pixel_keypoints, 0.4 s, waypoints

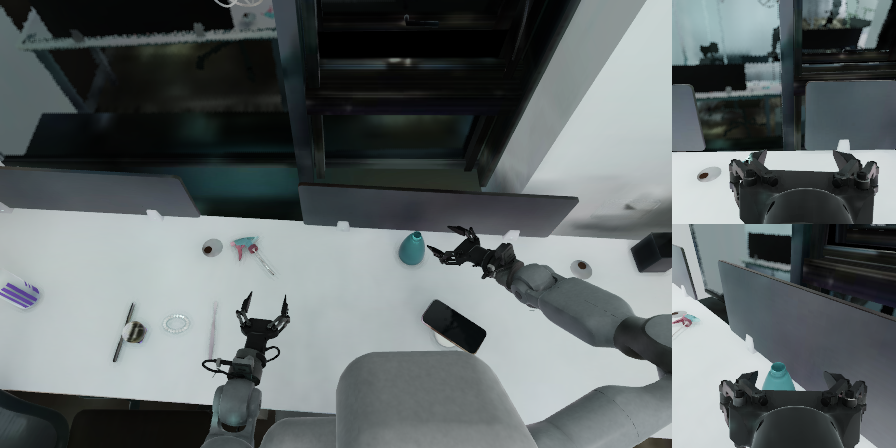R 295 37 1258, -58 -34 74, 74 -60 30, 89. L -175 185 1140, 11 -72 69, 99 9 -6, 89. Camera 1301, -1 -49 -87

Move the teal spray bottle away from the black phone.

R621546528577540528602507528
